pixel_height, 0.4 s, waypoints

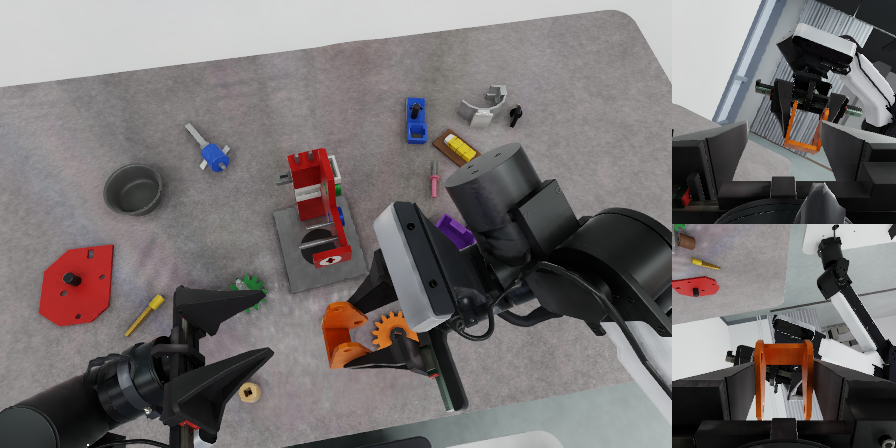R 13 410 59, -81 51 -28, 20 -20 -96, 41. L -72 398 68, 90 -24 37, 25 -43 -87, 60. Camera 748, 0 92 39, 100 0 0

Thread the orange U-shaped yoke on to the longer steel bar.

R350338338500500500459 L275341349518504504501
